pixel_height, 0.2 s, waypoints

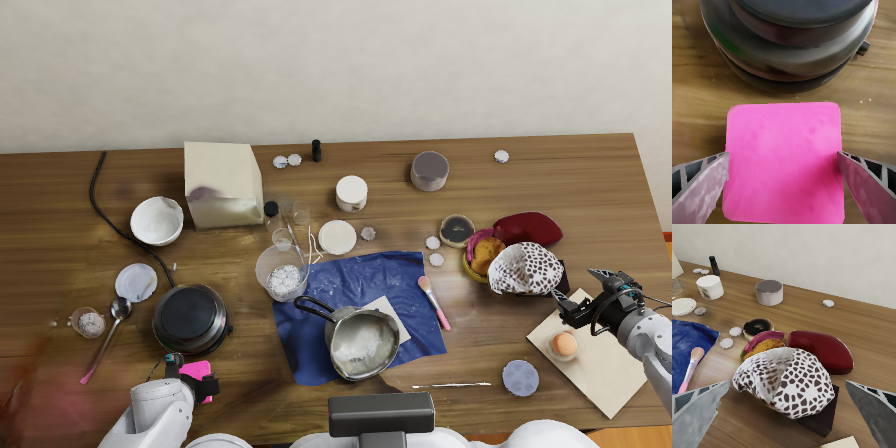R 440 1084 404, -33 58 74, 91 -2 42, 82. L -289 1234 243, -6 93 37, 99 0 17, 71. Camera 1291, 0 90 44, 100 0 0

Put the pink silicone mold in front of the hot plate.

L205385036500502499483
